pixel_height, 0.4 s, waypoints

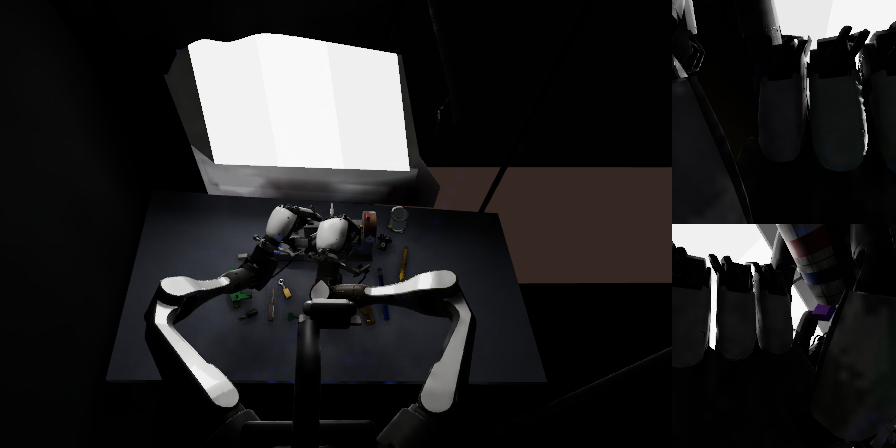R 51 995 639, 15 80 58, 1 59 -81, 42, tips 30 106 70, 31 39 76, 19 75 5, 35 73 -7, 50 72 -24. L -35 975 661, 100 -2 1, -2 -60 80, 29, tips 39 -105 66, 38 -50 69, 19 -76 8, 34 -73 -5, 46 -74 -24. Camera 1137, 1 82 57, 100 -2 0

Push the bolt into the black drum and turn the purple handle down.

R348237142500500500485t500500500i500499500 L323227163500501499492t500501500i500499500
